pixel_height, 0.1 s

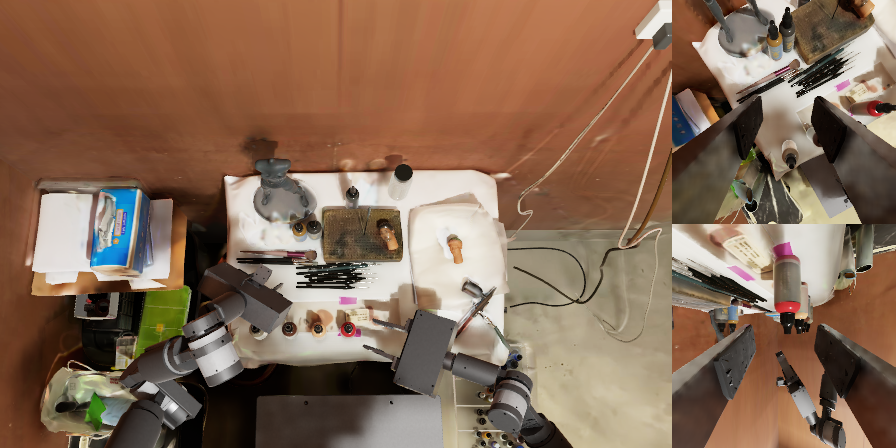R 84 1224 112, -87 35 34, -36 0 -93, 50. L -139 1144 211, 22 90 38, 86 0 -51, 43. Camera 1322, 0 96 28, 100 0 0

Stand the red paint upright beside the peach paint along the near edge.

R377334112500500499501 L268283178500500500499
